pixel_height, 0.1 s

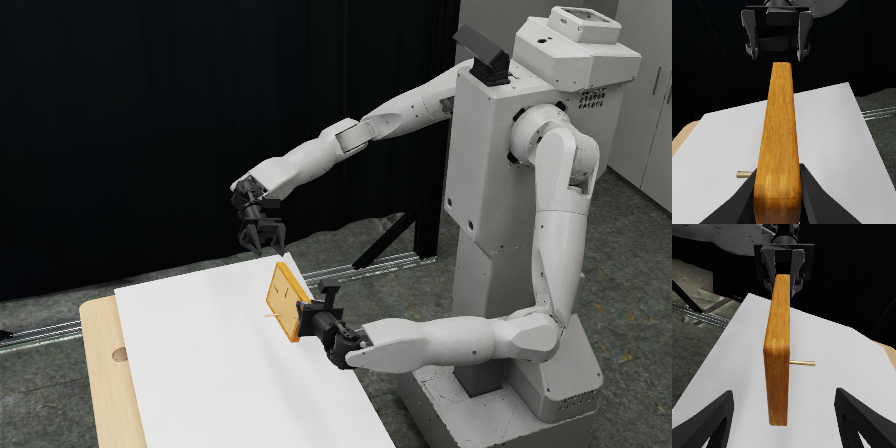R -164 1119 1512, 38 22 -90, -85 -31 -44, 62. L -75 1136 1330, -47 15 87, 86 31 41, 21. Base. Head 0 45. Camera 1328, 0 56 83, 100 0 0

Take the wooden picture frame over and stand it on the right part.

R271252209500500500502 L303304192501499500479 B500500500
